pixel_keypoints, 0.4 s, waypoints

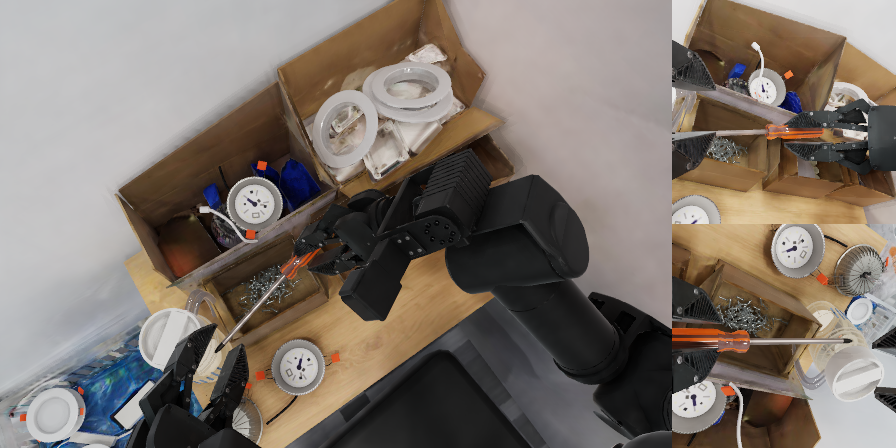R -39 39 666, -60 28 75, -68 -67 -30, 23. L -135 141 578, 14 -57 81, 68 65 34, 39. Camera 816, 1 -31 -95

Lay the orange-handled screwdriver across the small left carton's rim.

R528506500478552496464533504 L317856462385733472342685469
